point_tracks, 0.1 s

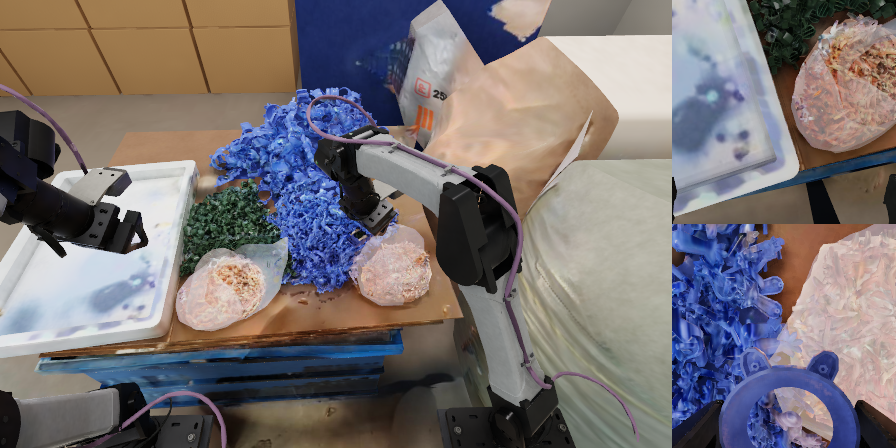R 82 0 758, 27 47 84, 66 54 -52, 56. L -372 22 565, 5 32 95, 98 14 -10, 90. Camera 726, 0 -67 -75
0: (361.2, 195.0, 0.657)
1: (360.5, 215.0, 0.778)
2: (384.7, 233.1, 0.738)
10: (56.0, 211.9, 0.452)
11: (145.8, 241.9, 0.560)
12: (86.1, 232.3, 0.571)

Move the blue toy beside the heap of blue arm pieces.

0: (351.9, 199.1, 0.624)
1: (352.7, 218.8, 0.744)
2: (375.9, 237.5, 0.708)
10: (62.0, 217.2, 0.456)
11: (151.4, 247.2, 0.561)
12: (95.9, 233.4, 0.578)
